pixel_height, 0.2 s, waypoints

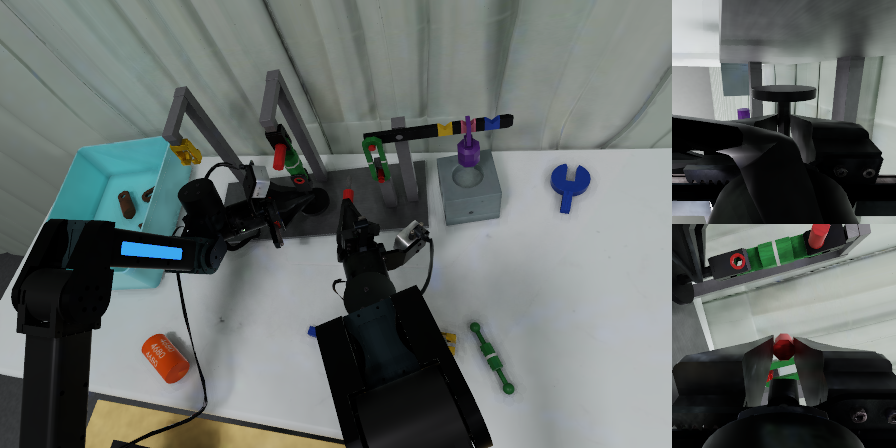R -130 548 353, -22 -5 97, 26 -97 1, 16. L -223 635 452, 93 14 33, -33 1 94, 13. Camera 705, -22 84 50, 97 26 0

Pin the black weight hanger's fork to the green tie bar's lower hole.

R339211153500500500484 L307195070500500500487
